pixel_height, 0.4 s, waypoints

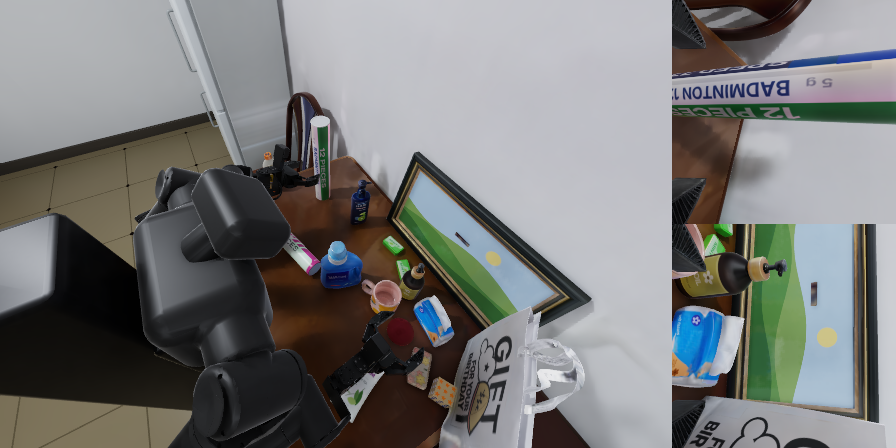R 212 759 205, 78 28 56, 58 1 -82, 108. L -94 712 807, 62 36 70, 75 -1 -66, 108. Camera 949, 0 80 60, 100 0 0

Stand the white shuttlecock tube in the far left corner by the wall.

L310165242500490502500
